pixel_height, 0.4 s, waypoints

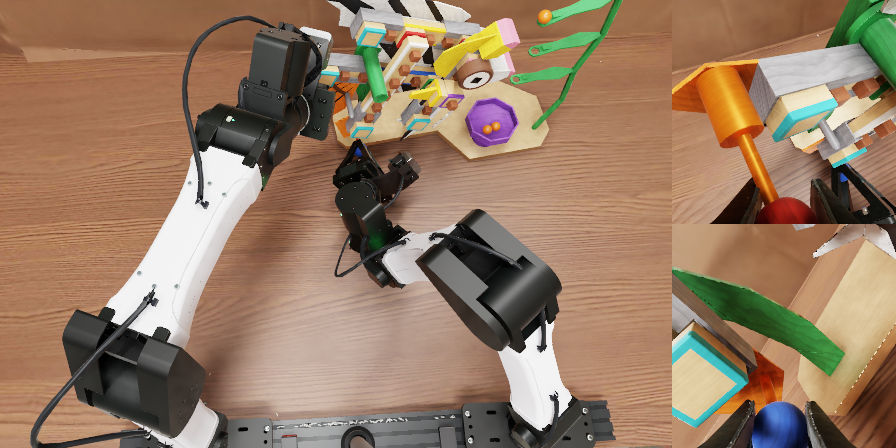R 43 798 433, -2 21 98, 53 83 -17, 25. L -40 616 425, 21 69 69, 95 0 -30, 25. Camera 888, 0 94 34, 100 0 0

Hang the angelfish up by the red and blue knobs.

R358146104503500502497 L308112242492501503498
